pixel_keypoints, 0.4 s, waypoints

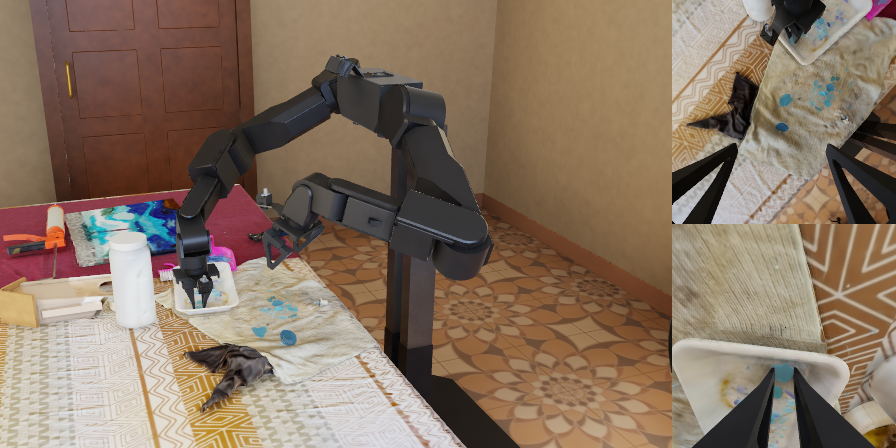R -331 196 1756, 1 94 34, -93 13 -33, 20. L -108 67 1545, -35 80 49, 47 -30 83, 99. Base. Camera 805, 0 -94 -34

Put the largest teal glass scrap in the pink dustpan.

R360531503371599501357602503 L468479501463533501434561500 B500500502
